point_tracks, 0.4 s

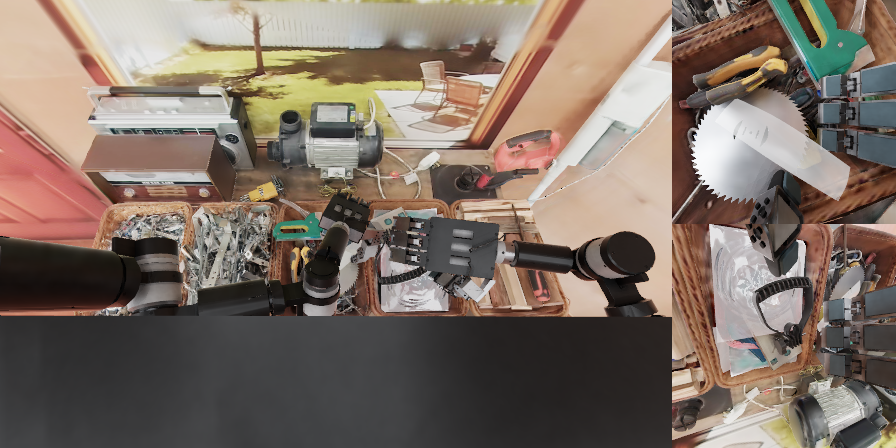R 195 86 719, 9 13 99, 69 70 -15, 60, tips -113 -58 136, -121 -126 136, -96 -145 136, -73 -166 129. L 37 72 859, -22 82 53, -41 -57 71, 53, tips -112 62 133, -114 120 135, -92 142 134, -68 161 127. Base. Head 0 63. Camera 864, 1 -45 -89
0: (434.3, 261.7, 0.601)
1: (409.9, 249.5, 0.725)
2: (436.2, 275.3, 0.713)
3: (-0.113, -0.058, 0.136)
4: (-0.121, -0.126, 0.136)
5: (-0.096, -0.145, 0.136)
6: (-0.073, -0.166, 0.129)
10: (361.7, 213.6, 0.796)
11: (344.1, 242.7, 0.886)
12: (356.0, 259.8, 0.833)
13: (-0.112, 0.062, 0.133)
14: (-0.114, 0.120, 0.135)
15: (-0.092, 0.142, 0.134)
16: (-0.068, 0.161, 0.127)
base: (0.000, 0.000, 0.000)
head: (0.001, 1.100)

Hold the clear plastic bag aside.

0: (434.2, 261.9, 0.601)
1: (409.9, 249.6, 0.725)
2: (436.2, 275.3, 0.713)
3: (-0.113, -0.059, 0.135)
5: (-0.096, -0.146, 0.136)
6: (-0.073, -0.165, 0.129)
10: (362.3, 214.2, 0.793)
11: (344.7, 243.3, 0.883)
12: (356.6, 260.5, 0.831)
13: (-0.112, 0.063, 0.133)
15: (-0.092, 0.141, 0.134)
16: (-0.068, 0.160, 0.127)
